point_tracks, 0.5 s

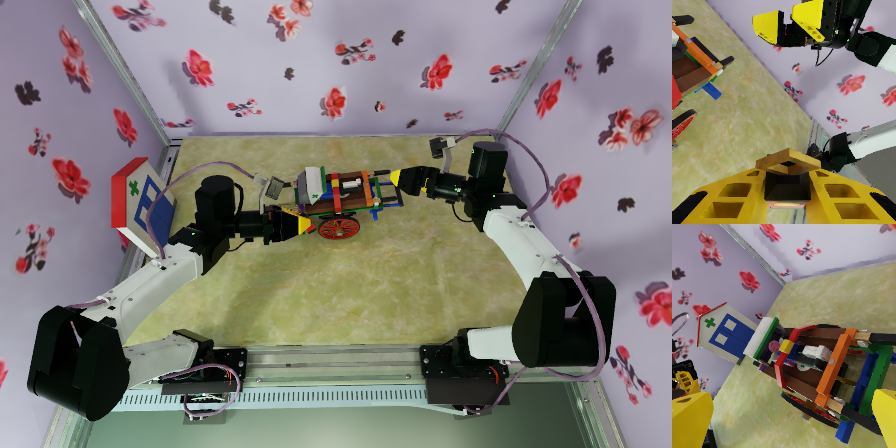R 156 -109 756, -83 -27 48, 52 -12 84, 93. L -69 -5 703, 97 -4 26, 26 23 -94, 19. Camera 847, 0 -50 -86
0: (456.2, 187.9, 0.699)
1: (394.4, 176.7, 0.709)
2: (411.6, 176.9, 0.804)
10: (245.7, 224.2, 0.672)
11: (305.4, 223.8, 0.684)
12: (302.3, 219.7, 0.721)

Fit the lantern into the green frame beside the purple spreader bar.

0: (467.3, 173.3, 0.726)
1: (406.2, 174.7, 0.767)
2: (429.5, 164.8, 0.842)
10: (224.9, 217.8, 0.677)
11: (283.1, 221.3, 0.717)
12: (281.2, 216.8, 0.733)
